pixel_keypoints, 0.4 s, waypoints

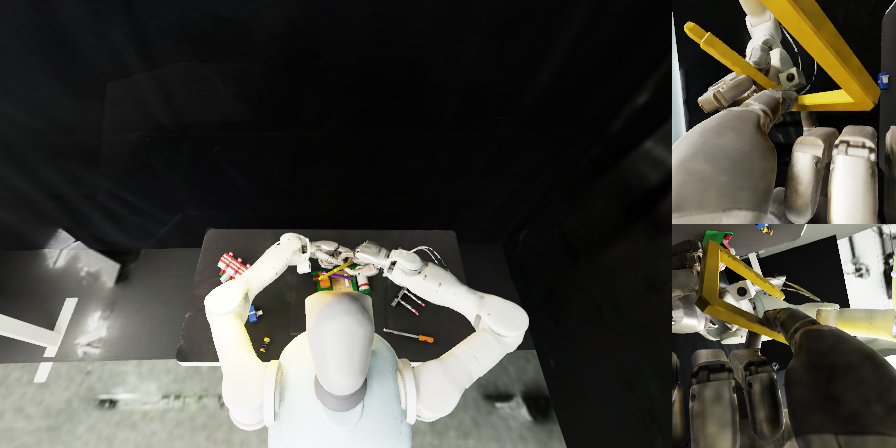R 25 149 1168, -80 43 42, 42 90 -11, 8, tips -33 -88 197, -29 -100 196, -18 -76 102, 2 -77 94, 20 -85 82. L 46 143 1219, 73 56 -39, 56 -17 81, 10, tips -42 90 191, -41 107 192, -20 77 100, 0 79 94, 18 86 83. Camera 1366, 1 -54 -84

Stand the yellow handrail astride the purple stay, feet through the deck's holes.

R536543500506560500508567500r500500500 L489530500516556503509561496t498496502i499504502m500500500
